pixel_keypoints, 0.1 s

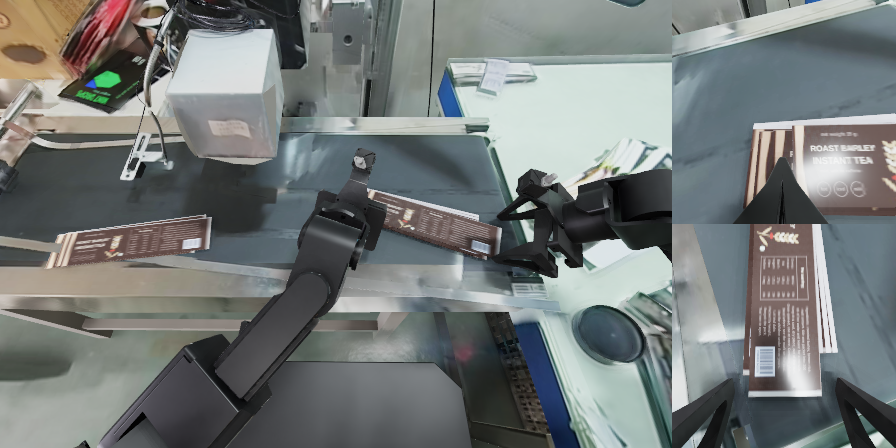R 263 20 469, -54 23 81, 35 -81 47, 78. L 39 -36 512, 26 -36 90, 94 32 -14, 0. Base. Camera 445, 0 -50 -86

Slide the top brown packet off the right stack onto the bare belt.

R760492505663564501669483506 L504508501525471503514465501 B500500500
